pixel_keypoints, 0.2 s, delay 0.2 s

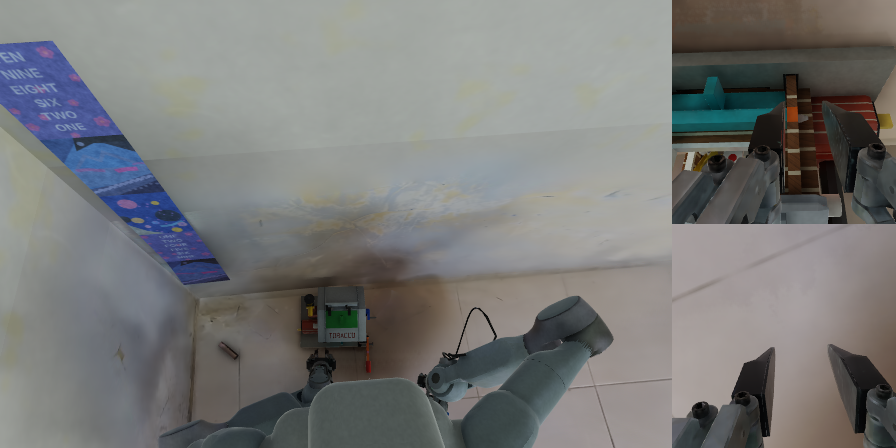R 294 514 1394, 1 35 94, -97 -21 9, 34. L -47 424 1451, -1 -15 99, -100 2 0, 22. Camera 1572, -1 -41 -91

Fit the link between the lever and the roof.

R613750494614755493594745495 L485713500478688500493688500
